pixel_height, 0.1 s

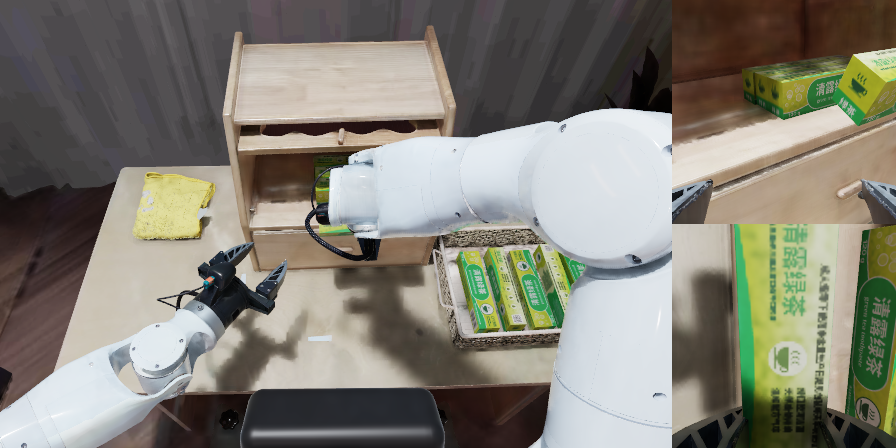R 65 668 482, 6 90 44, -5 -43 90, 27. L -122 703 427, 51 20 84, 86 0 -52, 70. Camera 910, 0 81 58, 100 0 0

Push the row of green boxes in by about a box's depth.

R369221244501500500490 L267258206
